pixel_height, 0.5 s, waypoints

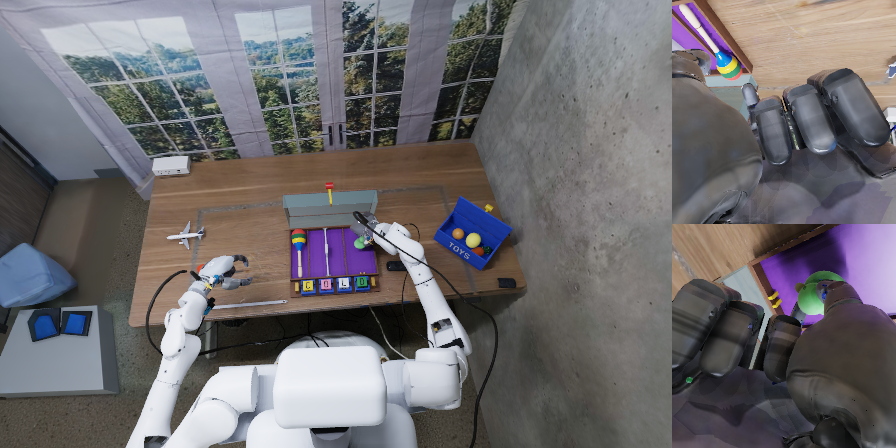R 104 1279 682, 23 97 10, 43 -1 -90, 16, tips -41 -154 239, -40 -178 239, -15 -141 140, 8 -146 132, 23 -149 128. L -291 1163 496, 40 90 15, -35 0 94, 40, tips -65 136 233, -64 184 233, -27 144 136, -6 144 133, 13 147 129. Camera 1353, 0 86 51, 100 0 0

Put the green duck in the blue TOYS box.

R393239148505494495484t500500500 L247273190500500500502t500501500i500499500r500500500
